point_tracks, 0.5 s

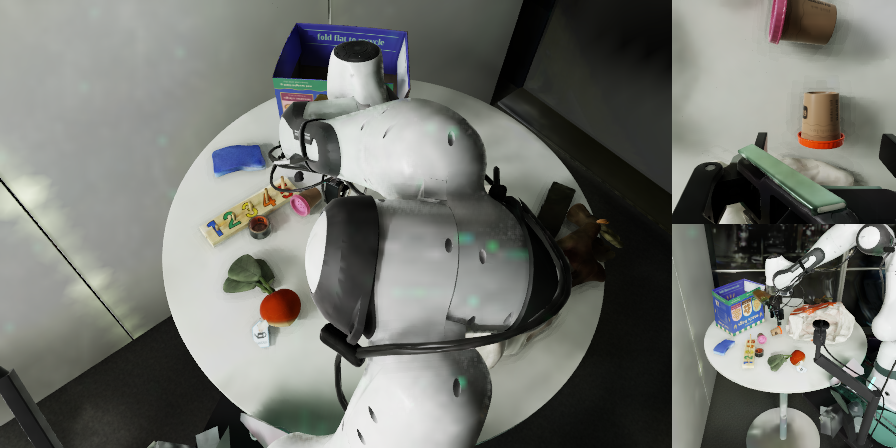R 27 -62 1097, -1 55 83, 50 -72 48, 88. Camera 981, 0 -54 -84
0: (351.2, 152.9, 0.997)
1: (335.8, 211.9, 1.071)
2: (362.4, 174.5, 1.122)

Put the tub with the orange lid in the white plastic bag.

0: (350.8, 151.1, 1.006)
1: (335.3, 208.8, 1.082)
2: (363.5, 172.2, 1.131)
